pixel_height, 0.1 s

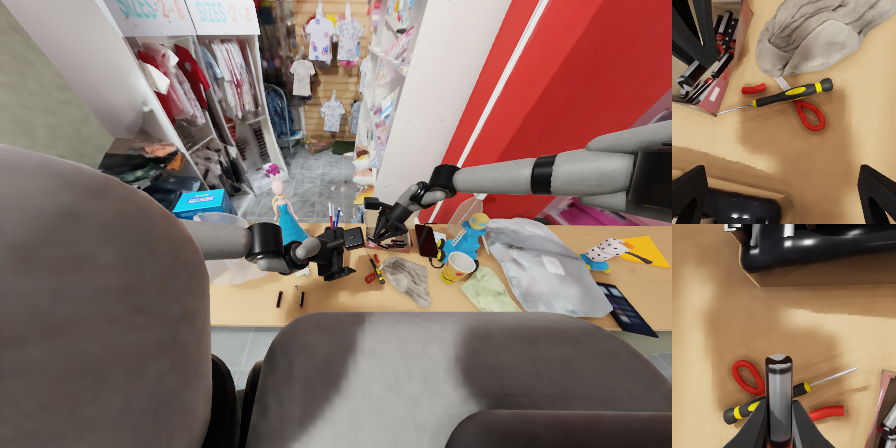R 131 458 384, -52 83 -20, 2 25 97, 11. L 38 428 292, 68 67 29, 13 28 -95, 75. Base. Camera 592, 0 72 70, 100 0 0

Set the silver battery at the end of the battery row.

R376240137492514505489 L350257164502500496501 B500500500
